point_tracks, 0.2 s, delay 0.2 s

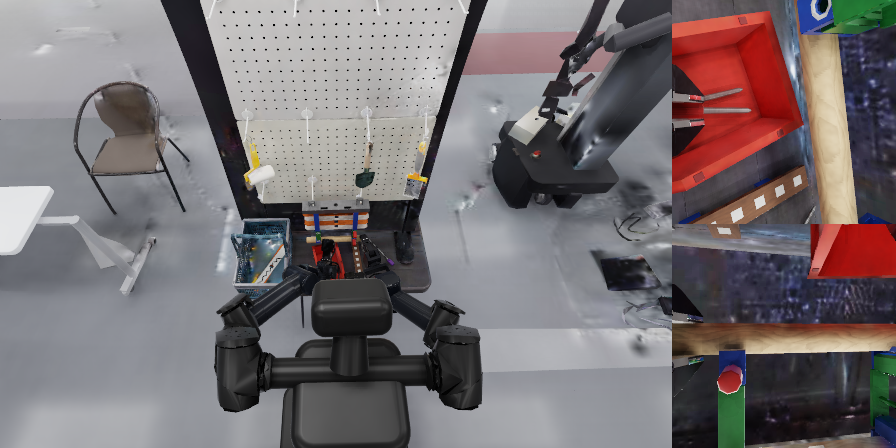R 113 65 1430, -31 -78 55, -1 -57 -82, 24. L -27 168 1443, 9 -10 99, 99 11 -8, 13. Camera 1342, -1 -57 -82
0: (374.2, 264.4, 1.364)
1: (363.3, 242.6, 1.448)
2: (363.8, 236.9, 1.412)
10: (326.1, 271.3, 1.324)
11: (333.5, 264.9, 1.442)
12: (325.7, 264.0, 1.444)

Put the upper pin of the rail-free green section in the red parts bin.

0: (374.2, 264.4, 1.364)
1: (363.4, 241.1, 1.438)
2: (363.6, 238.4, 1.421)
10: (327.6, 270.9, 1.330)
11: (335.8, 264.7, 1.447)
12: (325.6, 263.4, 1.450)
